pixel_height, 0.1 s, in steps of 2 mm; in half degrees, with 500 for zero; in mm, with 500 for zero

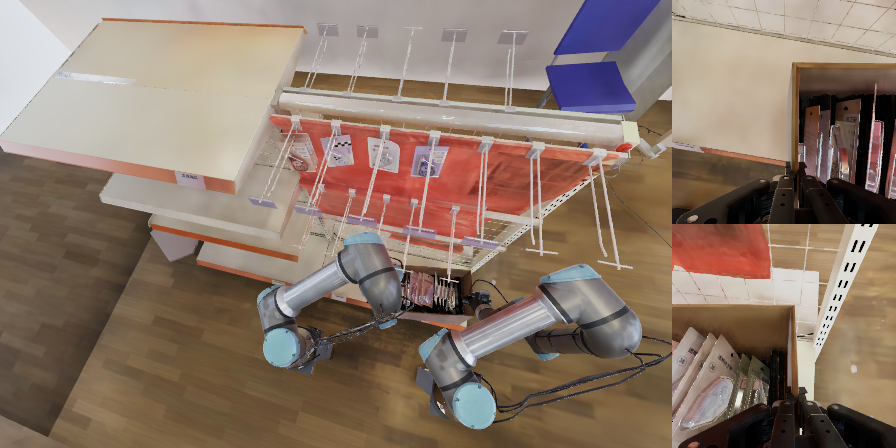R 485 1485 245, 5 84 54, 99 1 -12, 6. L 96 1484 301, 1 100 4, 100 0 -9, 6. Camera 1763, -11 91 41, 99 12 0

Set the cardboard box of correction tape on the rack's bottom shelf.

R472294135500505499495 L392282135500505500494
